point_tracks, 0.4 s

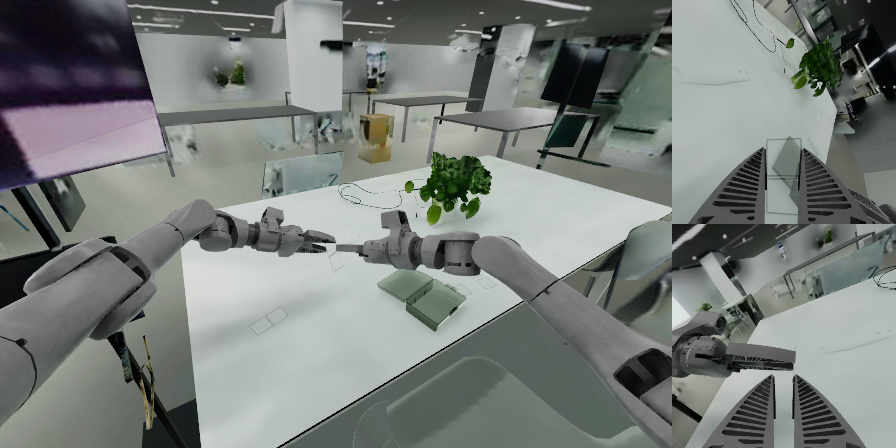R 23 70 786, -67 4 74, 74 9 67, 24. L -29 65 850, 77 15 62, 58 -57 -58, 44. Base. Camera 671, 0 -87 -50
0: (376.2, 249.1, 0.697)
1: (338.3, 247.9, 0.771)
2: (349.1, 248.3, 0.800)
10: (293.6, 240.2, 0.776)
11: (332.6, 239.1, 0.831)
12: (321.2, 249.8, 0.869)
base: (0.000, 0.000, 0.000)

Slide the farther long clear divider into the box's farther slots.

0: (375.9, 251.2, 0.704)
1: (339.8, 249.2, 0.783)
2: (351.0, 250.4, 0.811)
10: (293.6, 240.3, 0.776)
11: (332.5, 239.3, 0.832)
12: (321.3, 249.7, 0.868)
base: (0.000, 0.000, -0.001)
